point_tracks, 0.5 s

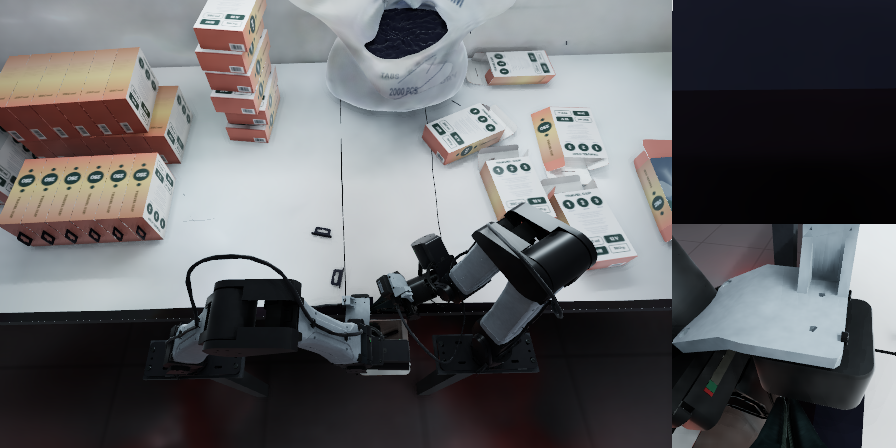R 85 194 849, -86 44 25, -28 -83 49, 2. L 53 256 900, 7 1 100, 100 -6 -7, 3. Camera 851, -2 -49 -87
0: (422.5, 288.5, 0.820)
1: (375.3, 314.1, 0.844)
2: (372.1, 304.9, 0.854)
10: (357.3, 346.6, 0.781)
11: (362.8, 330.4, 0.899)
12: (353.4, 330.7, 0.901)

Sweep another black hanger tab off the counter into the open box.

0: (422.9, 287.2, 0.819)
1: (375.5, 312.7, 0.843)
2: (372.2, 303.2, 0.854)
10: (358.9, 346.3, 0.779)
11: (363.9, 330.2, 0.898)
12: (355.1, 330.5, 0.900)
